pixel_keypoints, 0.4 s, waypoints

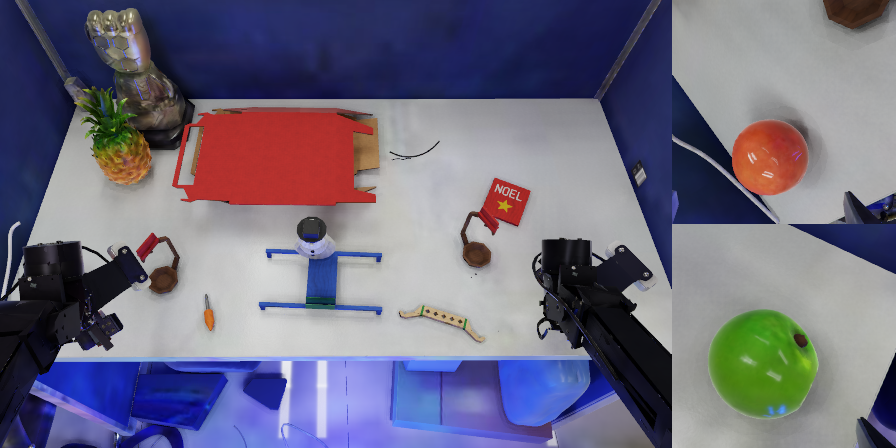R 411 122 816, 60 6 79, 52 73 -45, 88. L -388 102 775, -31 -3 95, 48 85 19, 80. Camera 846, 0 -52 -85

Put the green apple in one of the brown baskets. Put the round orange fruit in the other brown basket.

R736618500728571501779654499 L188656503259642506199583509
